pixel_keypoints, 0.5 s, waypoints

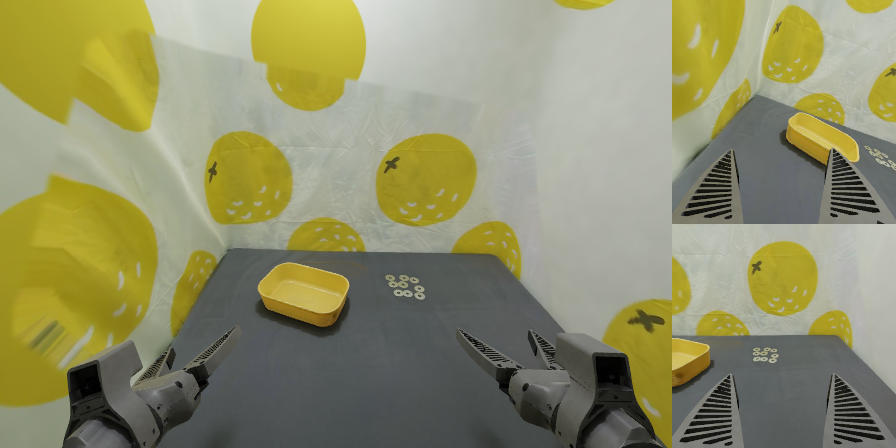R 291 204 493, 1 -14 99, 100 2 -1, 119. L -239 215 491, -1 -12 99, 94 -33 -3, 119. Base. Camera 584, 0 -88 -47

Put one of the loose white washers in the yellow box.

R686702637613654598672649616 L328749500 B501500499
